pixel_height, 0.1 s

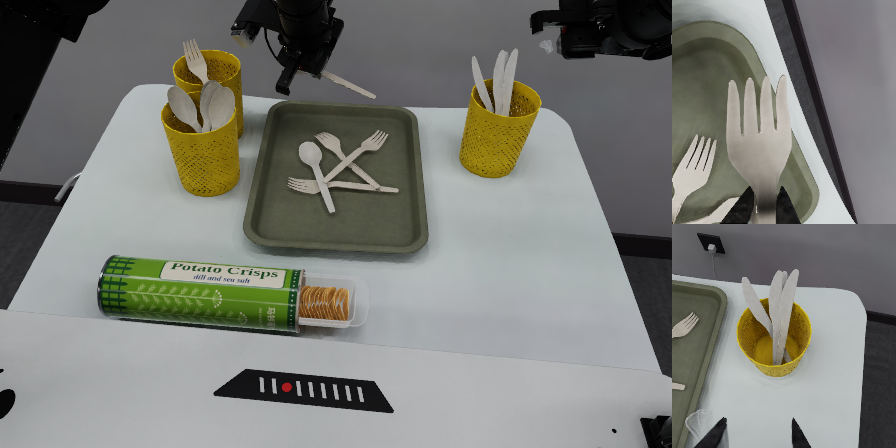R 254 266 501, -9 72 69, 99 0 13, 30. L -11 402 669, 13 90 42, 39 -44 81, 10. Camera 507, 2 73 68, 100 -3 0

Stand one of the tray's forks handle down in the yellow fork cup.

R577046241500500500502 L306061118512512512490
